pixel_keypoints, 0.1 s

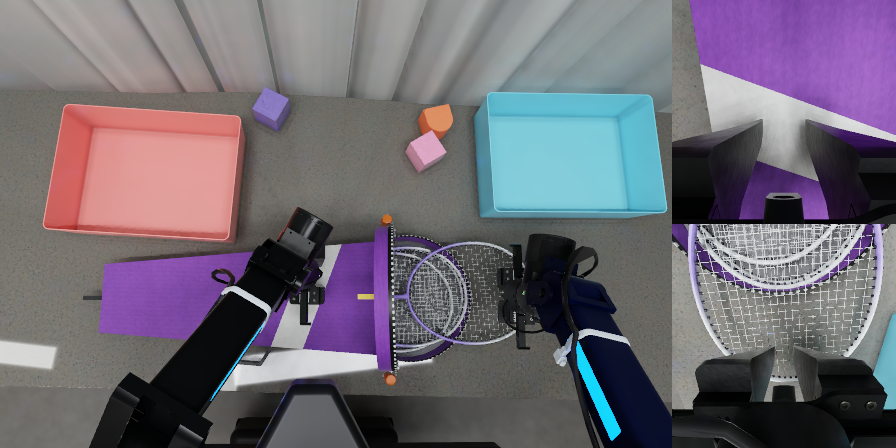R 308 131 796, 7 15 99, 2 -99 15, 18. L -35 95 802, 21 17 96, -1 98 -18, 31. Camera 897, 3 -17 -98

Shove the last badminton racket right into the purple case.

R725601512706619506704583508 L463569516482599513483554514
